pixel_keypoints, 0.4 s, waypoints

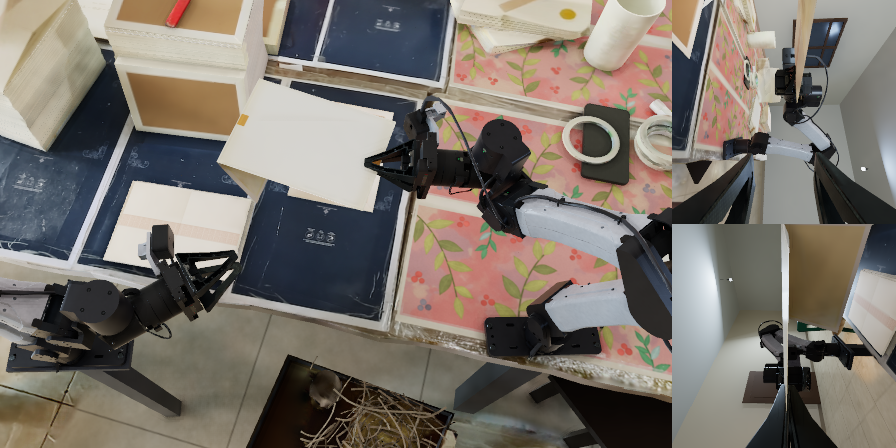R 58 -93 895, -100 -7 -1, -4 41 91, 2. L -155 58 848, 85 -47 24, 3 -43 -90, 44. Camera 1026, 1 -43 -90

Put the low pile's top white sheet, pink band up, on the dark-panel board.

R602437513526432514525441509 L319621500391548502397570498
